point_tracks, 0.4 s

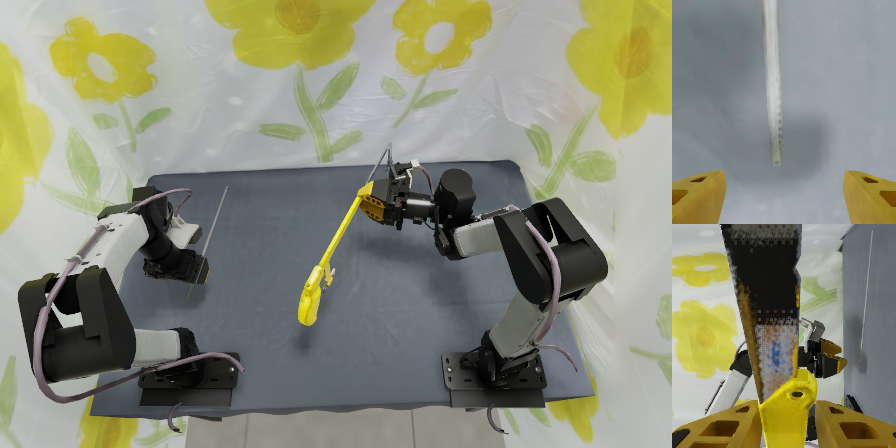R 57 -53 824, -98 -16 13, 2 55 83, 25. L -334 115 882, 6 51 86, 99 10 -13, 59. Camera 872, -2 -50 -87
0: (422.1, 207.3, 0.808)
1: (364.1, 191.4, 0.805)
2: (363.2, 204.6, 0.842)
10: (161.0, 251.7, 0.779)
11: (201.8, 278.2, 0.877)
12: (168.3, 273.9, 0.887)

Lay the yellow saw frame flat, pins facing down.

0: (422.2, 207.4, 0.808)
1: (363.8, 195.3, 0.815)
2: (363.4, 201.1, 0.832)
10: (165.7, 230.1, 0.766)
11: (220.5, 254.9, 0.846)
12: (192.0, 254.2, 0.880)
